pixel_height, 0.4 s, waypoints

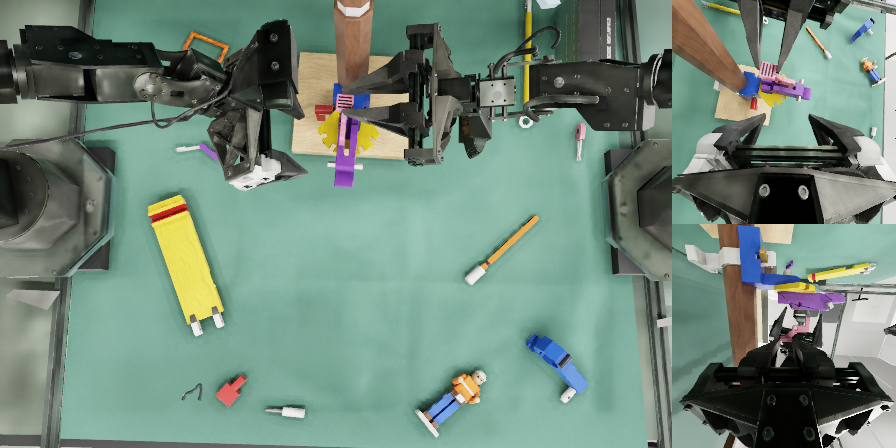R 4 592 247, -96 27 4, -3 5 -100, 20. L -63 628 214, 62 78 -5, 8 -13 -99, 73. Camera 795, -3 98 17, 100 3 0

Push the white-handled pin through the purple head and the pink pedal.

R356104197499500499487 L299140166500500500501
